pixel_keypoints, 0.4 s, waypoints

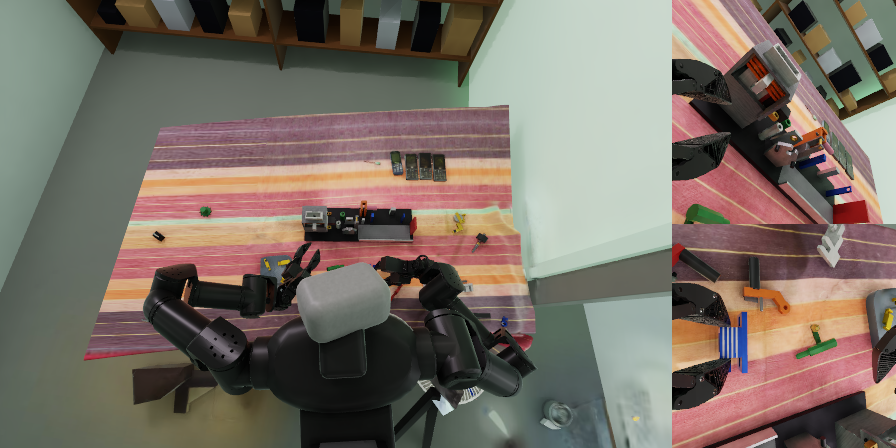R 151 193 1239, -53 20 82, 11 -95 30, 37. L -85 91 1224, 41 -65 64, 71 67 23, 32. Camera 1286, -2 -30 -96

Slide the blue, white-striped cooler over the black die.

R563564440540572449541564441 L462571500484543501472528499
